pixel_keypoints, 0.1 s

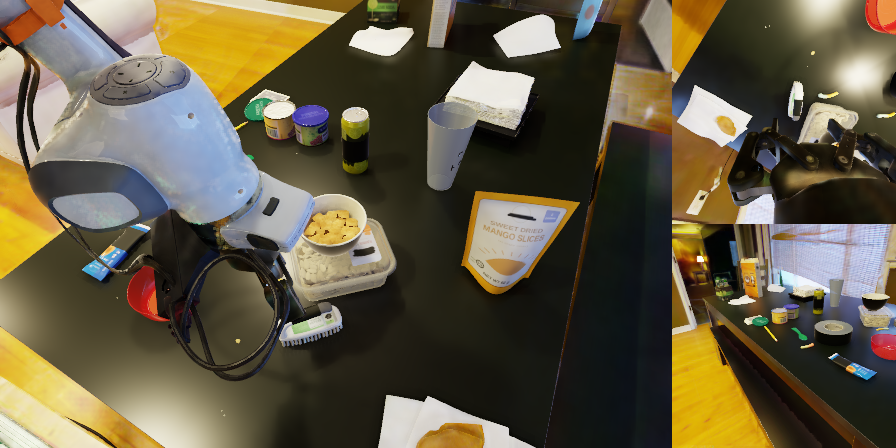R -66 93 561, 24 60 77, -38 -67 64, 87. Camera 613, -5 -67 -74

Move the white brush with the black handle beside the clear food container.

R418526499464647496441554501
